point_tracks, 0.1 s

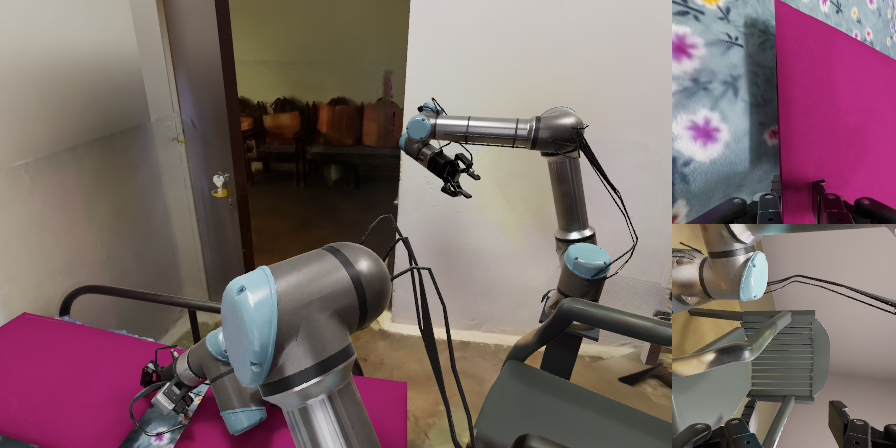R 423 -114 1208, 53 58 -62, 20 -79 -58, 61. L -425 398 892, -72 54 44, -65 -74 -14, 26. Camera 770, 0 -92 -40
0: (445.2, 168.2, 1.282)
1: (467.2, 198.2, 1.232)
2: (477.8, 176.0, 1.185)
10: (178.7, 378.5, 0.840)
11: (143.1, 391.0, 0.889)
12: (157.5, 404.6, 0.895)

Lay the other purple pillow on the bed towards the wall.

0: (445.1, 168.2, 1.282)
1: (467.2, 198.2, 1.232)
2: (477.7, 176.0, 1.185)
10: (179.1, 380.2, 0.842)
11: (148.1, 396.8, 0.893)
12: (154.4, 402.7, 0.896)
